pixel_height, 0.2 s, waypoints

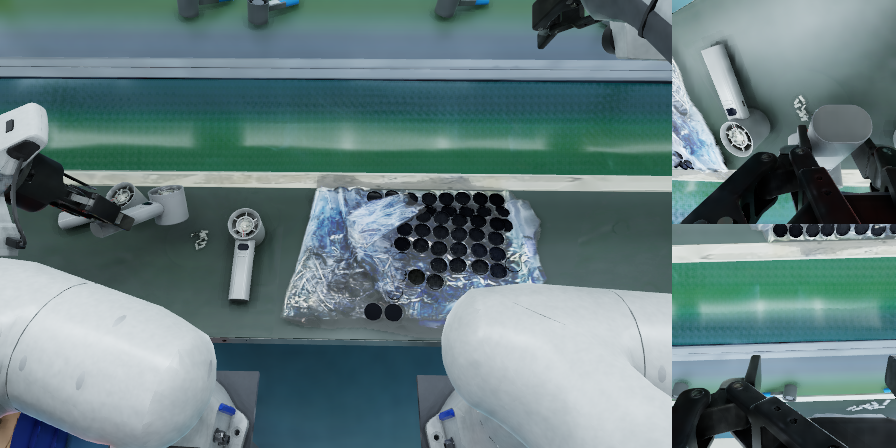R 276 321 464, -1 88 47, -100 -3 4, 88. L -341 579 398, 44 89 14, -84 35 42, 34. Camera 717, -1 83 56, 100 1 0

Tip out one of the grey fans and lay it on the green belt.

L142228142445463492466
